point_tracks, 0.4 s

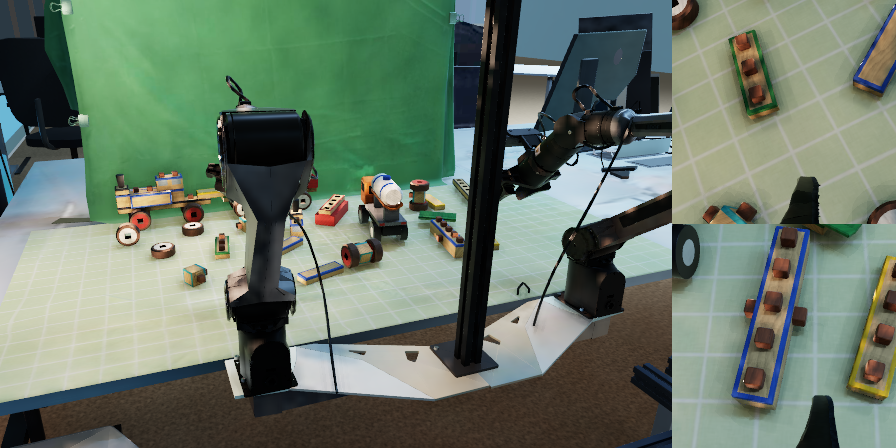R 360 -62 1133, -28 47 84, 92 -11 37, 58. L -159 -49 1015, -9 43 90, 97 23 -1, 58. Camera 499, 0 -93 -36
0: (543.6, 161.4, 1.032)
1: (493.6, 195.8, 1.118)
2: (523.9, 192.4, 1.147)
10: (247.2, 163.6, 0.907)
11: (271.3, 202.6, 1.014)
12: (230.7, 193.2, 1.016)

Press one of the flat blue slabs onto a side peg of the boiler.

0: (522.2, 155.6, 1.061)
1: (479.5, 198.9, 1.133)
2: (510.5, 198.1, 1.160)
10: (251.7, 158.6, 0.982)
11: (278.1, 206.4, 1.068)
12: (242.7, 196.7, 1.085)
